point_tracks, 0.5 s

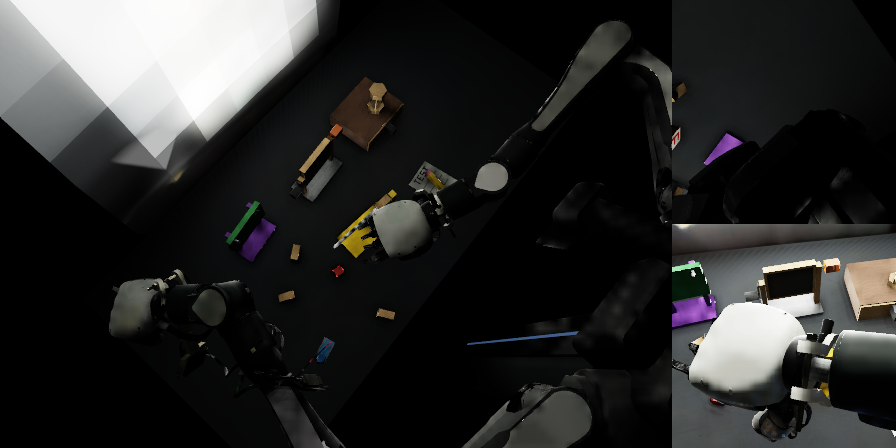R 106 64 878, -3 84 55, -97 12 -23, 28, tips -48 -99 66, -48 -45 70, -30 -74 2, -42 -74 -12, -52 -71 -29. L -294 149 794, -2 11 99, -100 9 -3, 29, tips 11 -97 78, 11 -41 79, 18 -73 14, 36 -72 6, 55 -70 -2. Camera 1011, 0 -29 -96
0: (396.3, 203.8, 0.812)
1: (401.5, 254.8, 0.883)
2: (378.5, 258.2, 0.872)
3: (-0.048, -0.099, 0.066)
4: (-0.048, -0.045, 0.070)
5: (-0.030, -0.074, 0.002)
6: (-0.042, -0.074, -0.012)
7: (-0.052, -0.071, -0.029)
10: (143.0, 314.1, 0.675)
11: (156.7, 309.1, 0.794)
12: (184.7, 306.5, 0.795)
13: (0.011, -0.097, 0.078)
14: (0.011, -0.041, 0.079)
15: (0.018, -0.073, 0.014)
16: (0.036, -0.072, 0.006)
17: (0.055, -0.070, -0.002)

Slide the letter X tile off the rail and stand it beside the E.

0: (408.5, 179.8, 0.824)
1: (403.3, 233.9, 0.894)
2: (376.6, 227.6, 0.892)
10: (143.1, 314.1, 0.675)
11: (154.9, 309.2, 0.794)
12: (186.7, 306.3, 0.795)
13: (0.011, -0.096, 0.078)
14: (0.011, -0.042, 0.079)
